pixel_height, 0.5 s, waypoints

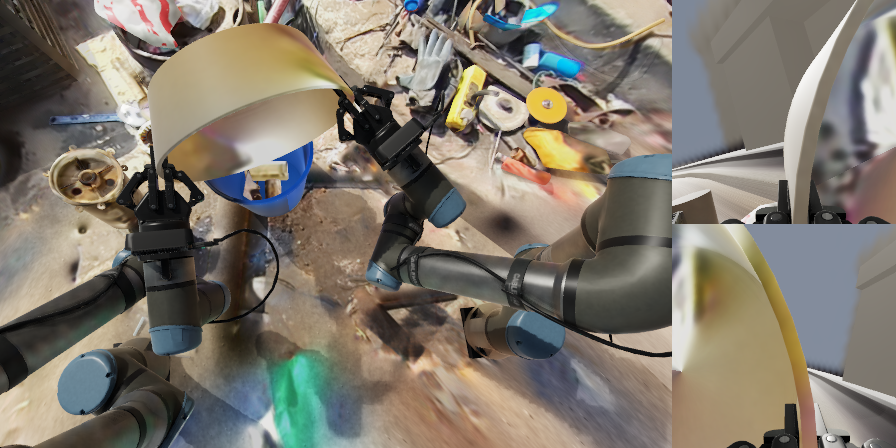R 36 524 412, -68 -25 69, 74 -27 62, 10. L -264 525 266, -12 -24 96, 95 26 18, 11. Camera 995, 6 96 28, 100 -6 0

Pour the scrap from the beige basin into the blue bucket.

R350074488458500480491 L167143487459501479489
